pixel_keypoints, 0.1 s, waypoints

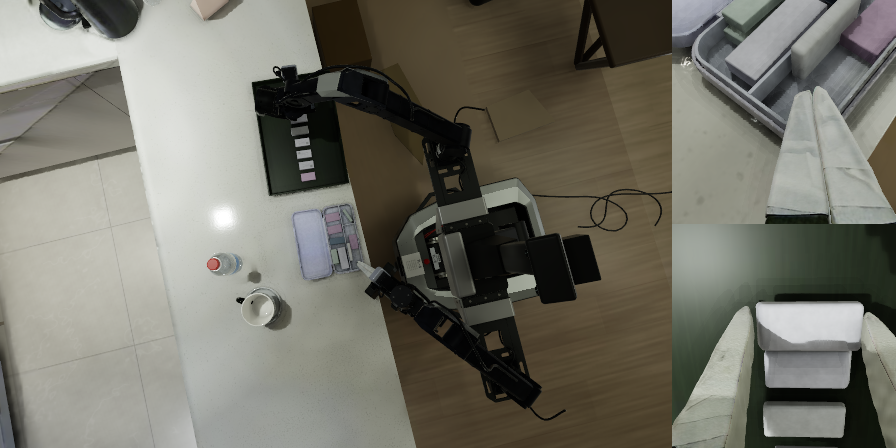R -121 -351 1238, -6 -28 96, 99 -17 1, 51. L 78 125 1207, -71 -53 45, 63 -78 7, 0. Camera 1234, 0 -9 -100

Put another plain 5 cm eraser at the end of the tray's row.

R459327503450328503471323503 L559602504530561506526569506
